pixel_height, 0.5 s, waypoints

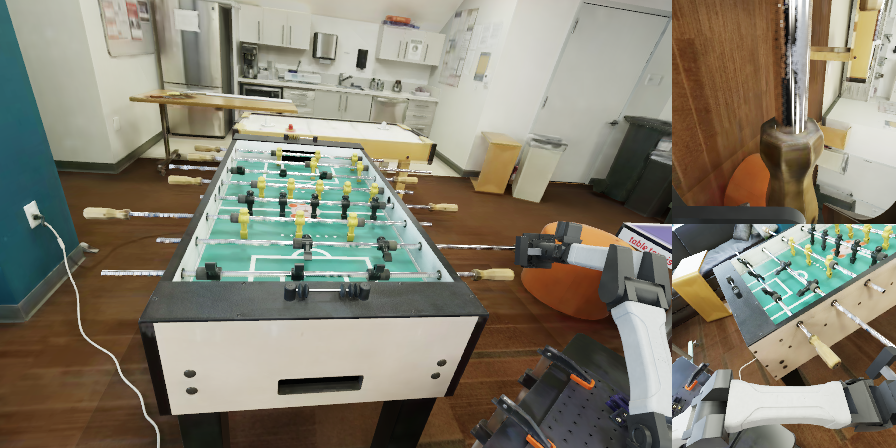R 769 538 959, -2 47 88, -4 -88 47, 64. Camera 607, 5 47 88, 99 -11 0

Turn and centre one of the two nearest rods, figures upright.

R538249073501500497499
